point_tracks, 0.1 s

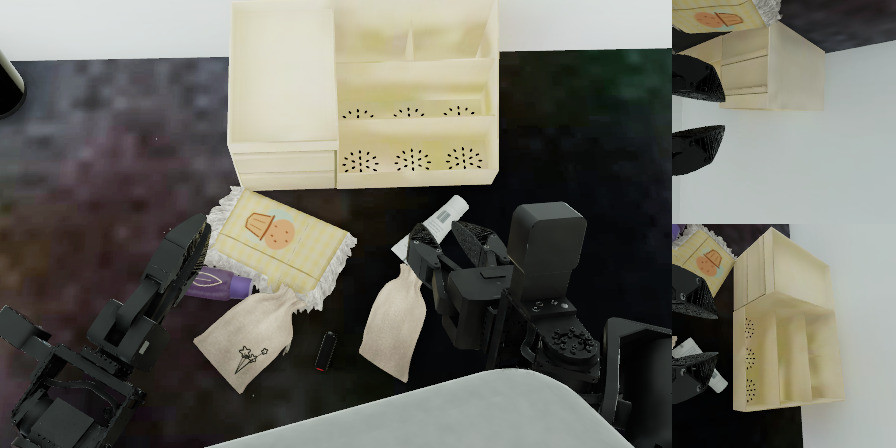R 110 7 735, -22 -49 85, 97 -7 21, 34. L -151 5 770, 47 -83 31, 0 -35 -94, 23. Camera 883, 0 -34 -94
0: (484.7, 294.8, 0.634)
1: (415.2, 231.9, 0.730)
2: (463.4, 228.4, 0.741)
10: (140.3, 321.8, 0.733)
11: (197.0, 221.5, 0.750)
12: (204.1, 234.6, 0.790)

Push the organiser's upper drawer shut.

0: (484.6, 294.8, 0.634)
1: (415.4, 231.8, 0.730)
2: (463.4, 228.3, 0.741)
10: (131.0, 327.6, 0.727)
11: (188.5, 226.2, 0.743)
12: (196.3, 239.4, 0.784)
